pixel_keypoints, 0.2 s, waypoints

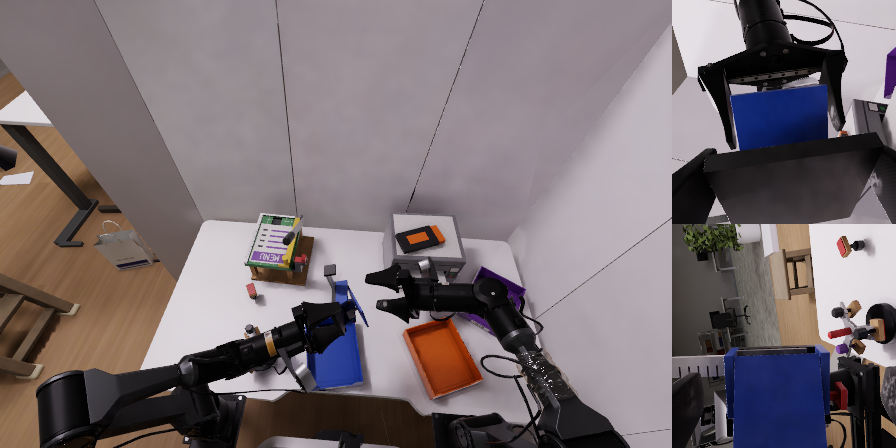R 89 152 698, -92 4 38, 30 68 67, 99. L 4 199 667, 94 -32 16, 12 71 70, 81. Camera 972, 2 -62 -79

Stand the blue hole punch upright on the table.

R593605497529578479540626488 L448672503503650485501629529
